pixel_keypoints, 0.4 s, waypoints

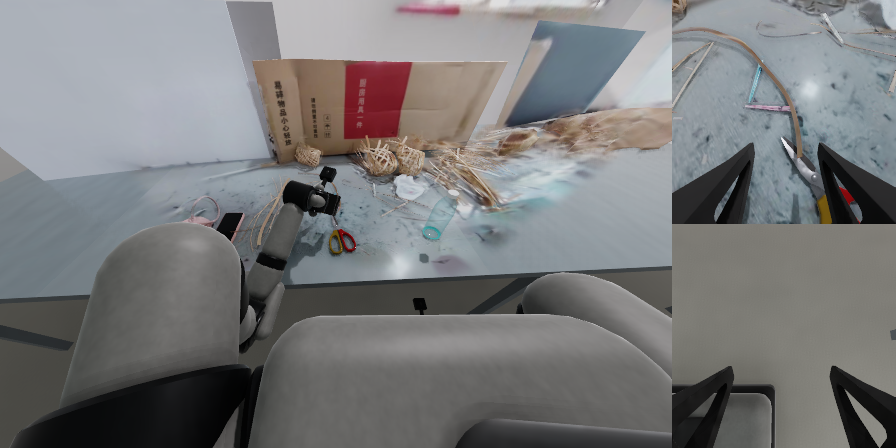R 330 416 816, -1 16 99, 100 -1 1, 89. L -23 -75 683, 29 -2 96, 91 31 -27, 57. Base. Camera 529, 0 -69 -72

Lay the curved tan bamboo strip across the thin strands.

R588659500 L488466505510475503488466506 B500500499
